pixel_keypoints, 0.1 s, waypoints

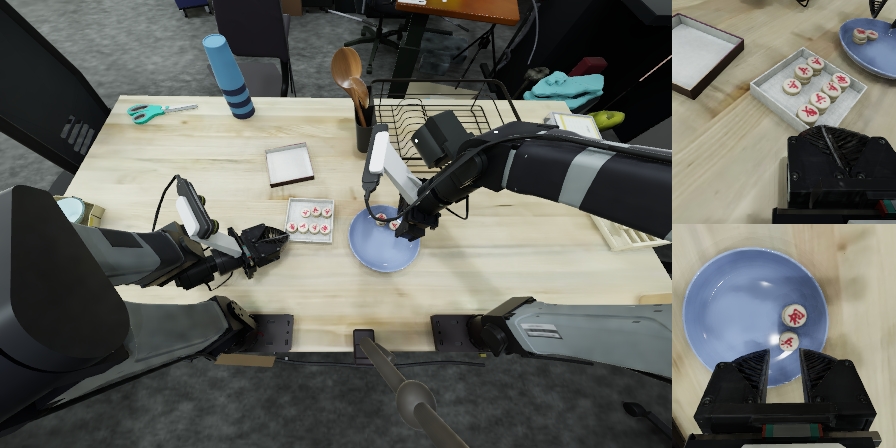R 145 -8 522, -26 33 91, 20 -90 39, 34. L -123 28 525, 77 -32 56, 60 67 -43, 0. Camera 525, 2 -40 -92

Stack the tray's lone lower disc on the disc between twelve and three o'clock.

R509431497492484498494458493 L397549502451525507446516507
